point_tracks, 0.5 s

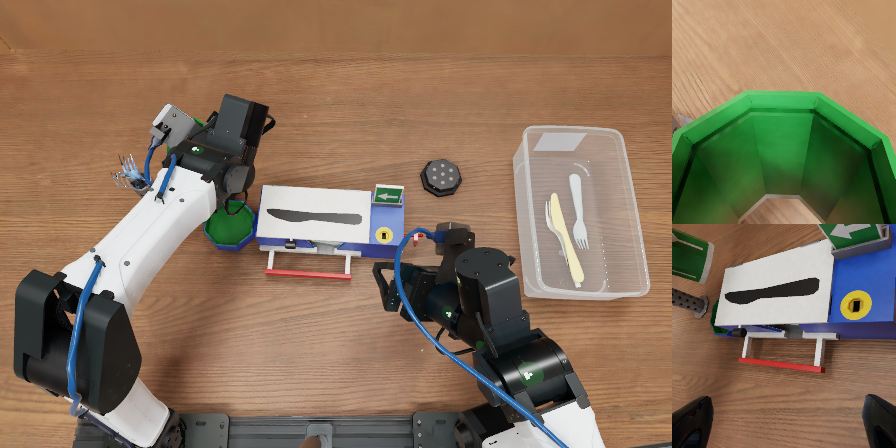R 91 69 683, -52 -30 80, 81 11 57, 73. L -228 -125 794, -49 -29 82, 58 -82 5, 75. Camera 861, -1 -35 -94
0: (459.6, 308.5, 0.587)
1: (374.2, 269.8, 0.657)
2: (421.7, 273.3, 0.710)
10: (220.2, 162.9, 0.695)
11: (216.5, 126.6, 0.796)
12: (182.8, 172.6, 0.791)

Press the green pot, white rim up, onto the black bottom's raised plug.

0: (407.4, 308.0, 0.613)
1: (322.9, 258.8, 0.652)
2: (367.5, 274.6, 0.734)
10: (206.2, 182.0, 0.650)
11: (213.2, 151.2, 0.757)
12: (198.5, 181.1, 0.764)
